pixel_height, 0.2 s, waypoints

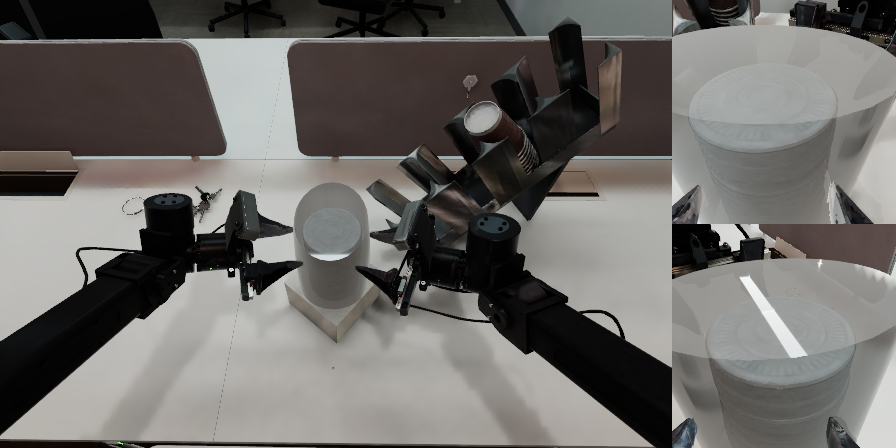R 49 499 323, -90 22 37, 37 -1 93, 65. L -79 503 337, 95 23 23, 23 2 -97, 65. Camera 733, -1 80 61, 100 1 0

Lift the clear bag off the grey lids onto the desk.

R366243274499498501499 L294238271499502498499
